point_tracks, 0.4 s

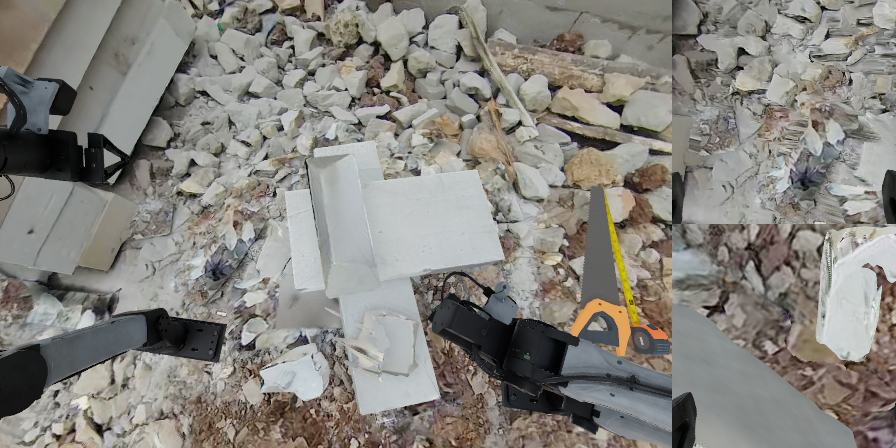R 246 209 634, -1 14 99, 74 67 -9, 98. L -391 -109 498, 10 -17 98, 99 10 -9, 98. Camera 822, -7 -33 -94
0: (485.0, 339.6, 0.515)
1: (434.2, 306.4, 0.639)
2: (479.0, 346.7, 0.628)
10: (6.5, 151.6, 0.380)
11: (126.4, 159.3, 0.493)
12: (58.6, 153.1, 0.503)

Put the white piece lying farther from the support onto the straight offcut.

0: (489.9, 336.2, 0.550)
1: (454.1, 303.7, 0.681)
2: (497.6, 346.2, 0.651)
10: (6.4, 151.6, 0.380)
11: (126.4, 159.2, 0.493)
12: (58.5, 153.1, 0.503)
